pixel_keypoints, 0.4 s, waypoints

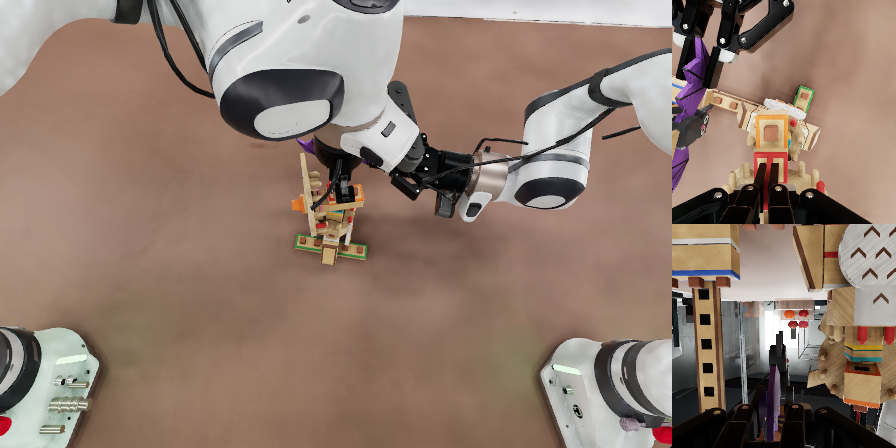R 78 -123 690, -98 -18 4, -19 92 -35, 21. L 1 -64 616, -4 36 93, 14 92 -35, 6. Camera 790, 3 -37 -93

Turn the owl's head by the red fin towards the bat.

R604419500543387501540418499 L504385499502453501502436498
